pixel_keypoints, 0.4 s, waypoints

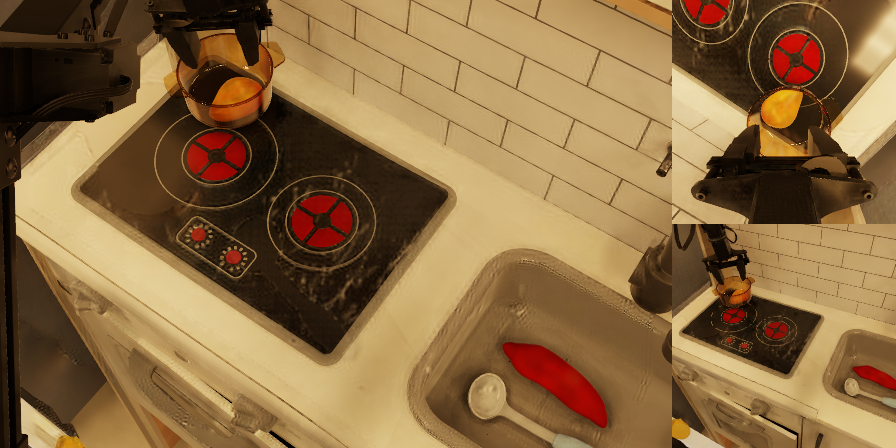R -97 -150 736, 14 50 86, -99 4 14, 43. Camera 689, 0 -52 -86

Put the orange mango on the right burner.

R374135541439285535366279535
